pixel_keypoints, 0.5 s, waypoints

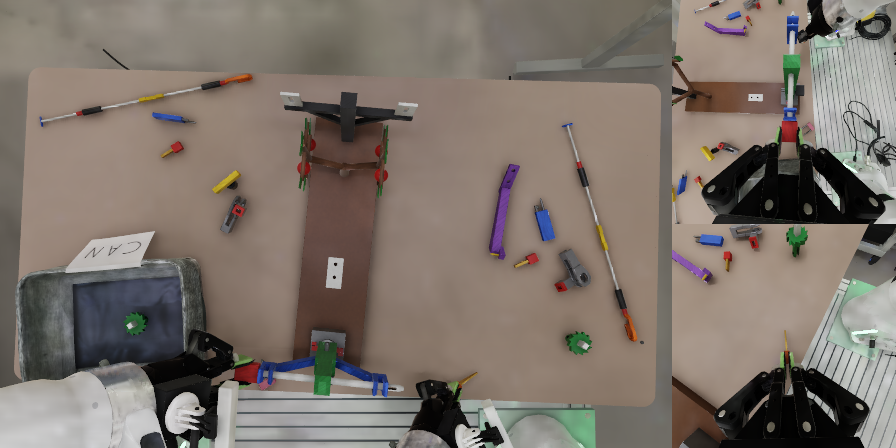R 205 293 796, 45 -23 86, 49 87 -2, 9. L -134 206 631, 51 8 85, -11 99 -3, 26. Camera 852, -2 -2 -100

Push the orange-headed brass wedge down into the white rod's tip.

R600819480615745482621760482 L333751500403731501405710499
